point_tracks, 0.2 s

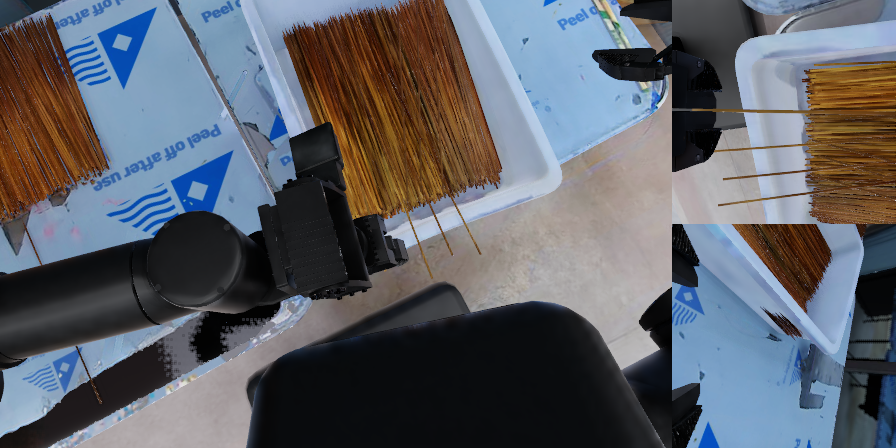R 412 -298 708, -67 -32 67, 58 -79 19, 82. L 62 50 618, 33 16 93, 91 -31 -27, 2. Camera 823, 0 -20 -98
0: (693.1, 35.9, 0.628)
1: (585.4, 56.0, 0.698)
2: (616.1, 9.2, 0.718)
10: (356.9, 252.4, 0.507)
11: (389.7, 258.7, 0.615)
12: (374.5, 263.4, 0.621)

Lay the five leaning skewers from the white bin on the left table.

10: (354.5, 250.8, 0.505)
11: (386.9, 257.5, 0.615)
12: (373.0, 261.8, 0.620)
